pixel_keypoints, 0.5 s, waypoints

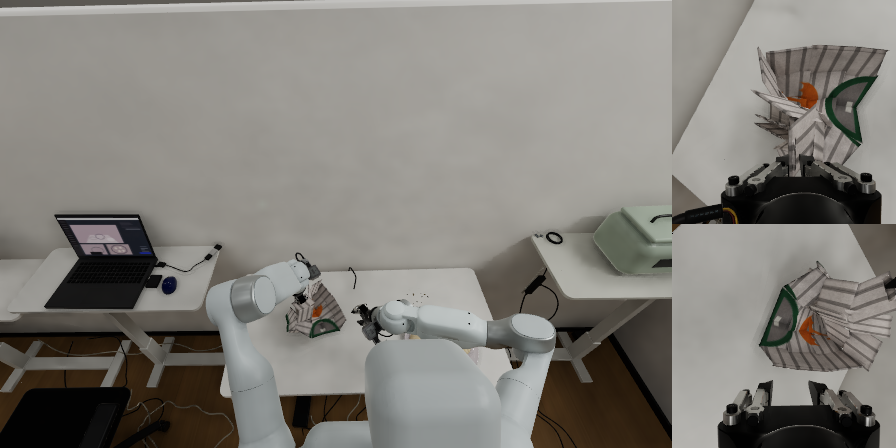R 74 355 1227, -36 25 90, -52 -85 3, 41. L -149 301 1268, -7 48 87, 56 74 -37, 12. Camera 1356, -2 -70 -72

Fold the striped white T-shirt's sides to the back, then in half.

R539641479526647483519621479 L460601457461603474459596467
